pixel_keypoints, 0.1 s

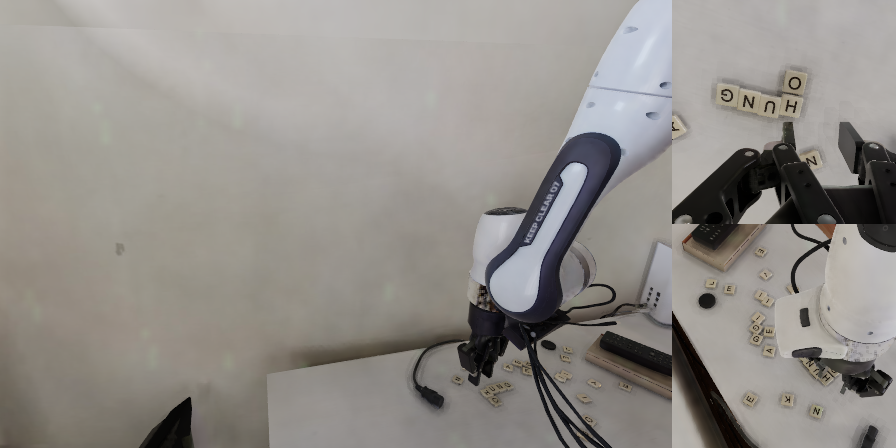R 294 306 664, 1 95 31, -85 17 -50, 38. Camera 545, 0 -95 -30

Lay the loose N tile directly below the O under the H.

R637644545637706548621727535
